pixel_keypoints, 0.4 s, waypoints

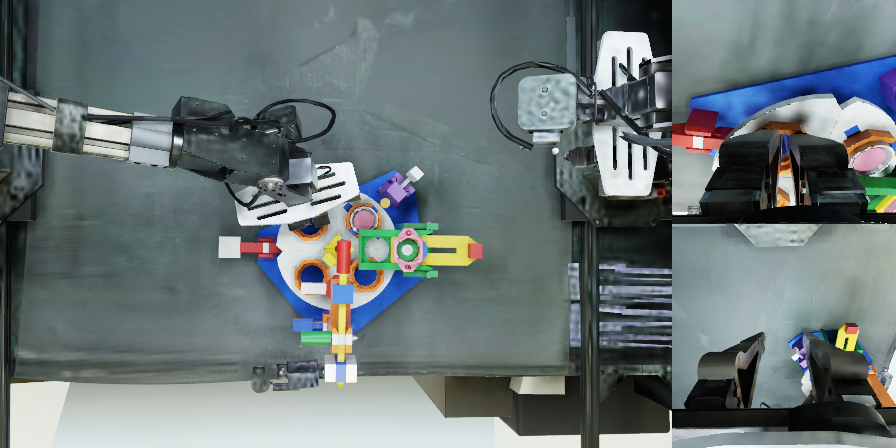R 259 -98 630, -15 3 99, -1 100 -3, 37. L -33 -5 781, 15 25 96, 96 -26 -8, 0. Camera 852, 6 -3 -100

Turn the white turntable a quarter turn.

R808331500734332500734403500 L477436497501475497487481497
